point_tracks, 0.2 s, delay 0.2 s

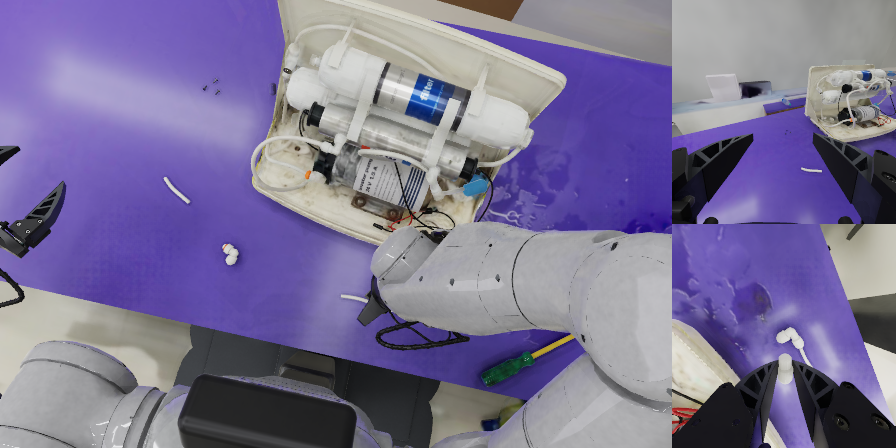R 76 98 886, -7 18 98, -69 70 -18, 17. L -404 -71 742, 57 -72 40, 80 60 -7, 90. Camera 945, 0 -17 -99
0: (396.4, 279.4, 0.768)
1: (391.0, 277.0, 0.889)
2: (375.3, 293.9, 0.882)
10: (-40.6, 236.1, 0.693)
11: (66.2, 195.6, 0.738)
12: (3.8, 147.3, 0.746)

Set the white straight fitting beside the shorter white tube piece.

0: (326.7, 288.7, 0.773)
1: (327.3, 282.5, 0.893)
2: (323.1, 300.9, 0.889)
